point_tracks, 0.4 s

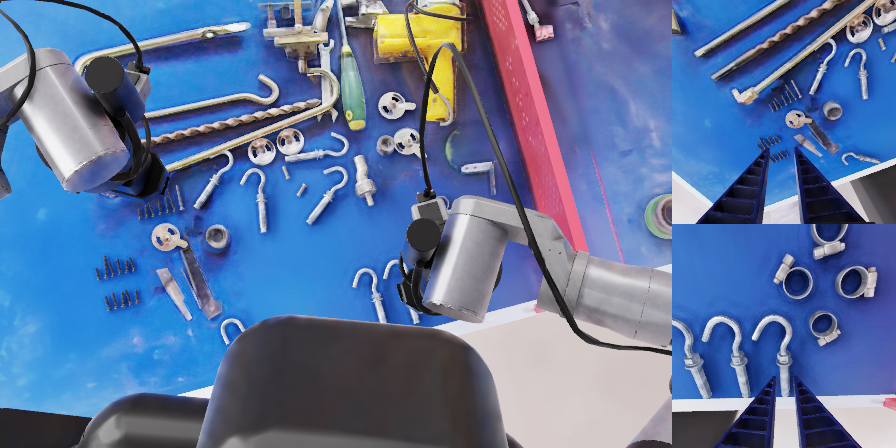R 146 96 1139, 0 16 99, 97 -25 4, 19. L -251 -43 1030, 0 15 99, 97 24 -4, 27. Camera 1162, 0 -15 -99
0: (455.9, 286.8, 1.020)
1: (429.6, 297.8, 1.138)
2: (457.3, 290.4, 1.140)
10: (105.4, 168.1, 0.911)
11: (150.1, 193.6, 1.029)
12: (113.7, 184.4, 1.031)

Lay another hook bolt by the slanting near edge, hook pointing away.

0: (463.1, 280.6, 0.962)
1: (426.9, 293.7, 1.080)
2: (471.6, 283.3, 1.082)
10: (129.9, 164.9, 0.933)
11: (170.5, 191.6, 1.051)
12: (136.0, 179.7, 1.053)
